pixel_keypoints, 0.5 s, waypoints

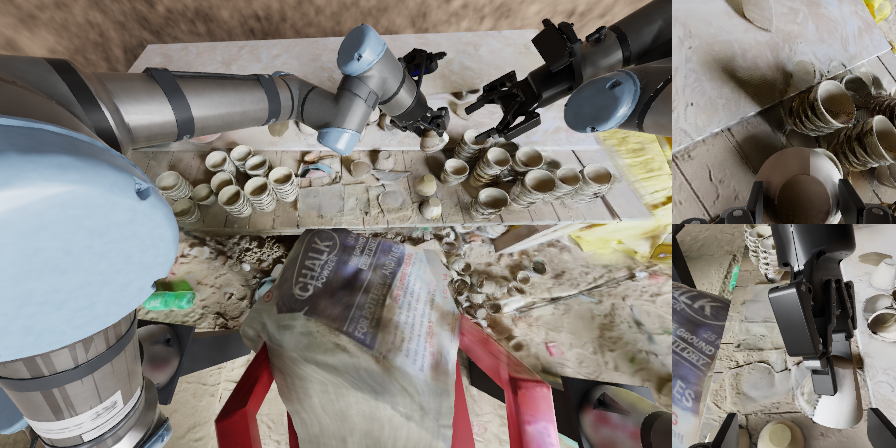R 314 -229 504, -71 30 64, -2 -91 41, 87. L 250 -243 571, 70 13 70, 66 27 -70, 54. Camera 584, -6 -41 -91

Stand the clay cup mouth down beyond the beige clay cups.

R732291448666378451649323461 L587332575599380618591371555
